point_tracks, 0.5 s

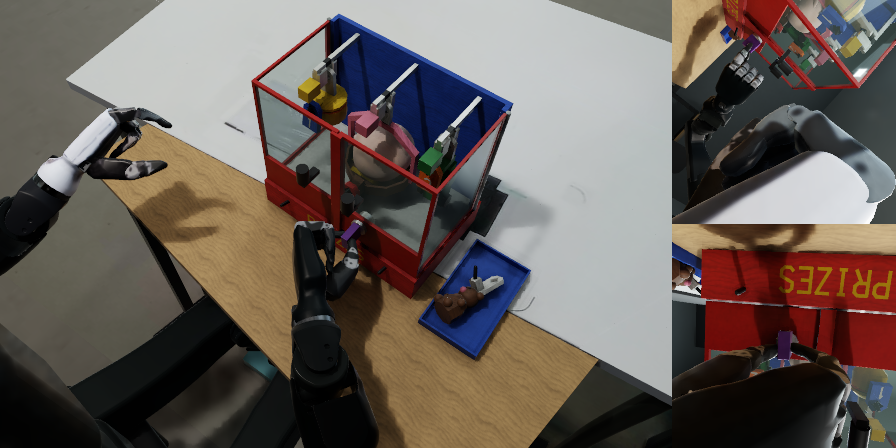R 18 21 837, 70 -36 62, -69 -56 46, 12, tips -22 111 162, -23 144 179, -27 98 112, -47 103 114, -63 103 107. L -247 -109 801, 95 25 -21, 20 -96 -22, 46, tips 48 103 159, 50 172 163, 42 111 102, 62 113 95, 78 117 89. Camera 821, 0 -54 -84
0: (287.4, 272.1, 0.763)
1: (355.9, 244.7, 0.829)
2: (340.8, 232.4, 0.844)
3: (-0.022, 0.111, 0.162)
4: (-0.023, 0.144, 0.179)
5: (-0.027, 0.098, 0.112)
6: (-0.047, 0.103, 0.114)
7: (-0.063, 0.103, 0.107)
10: (89.6, 129.0, 0.826)
11: (165.1, 123.6, 0.794)
12: (158.8, 169.8, 0.808)
13: (0.048, 0.103, 0.159)
14: (0.050, 0.172, 0.163)
15: (0.042, 0.111, 0.102)
16: (0.062, 0.113, 0.095)
17: (0.078, 0.117, 0.089)

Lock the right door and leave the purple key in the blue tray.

0: (288.3, 278.0, 0.759)
1: (351.9, 245.1, 0.831)
2: (342.0, 237.3, 0.839)
3: (-0.022, 0.110, 0.162)
10: (89.7, 129.2, 0.826)
11: (165.5, 121.5, 0.793)
12: (158.6, 172.1, 0.809)
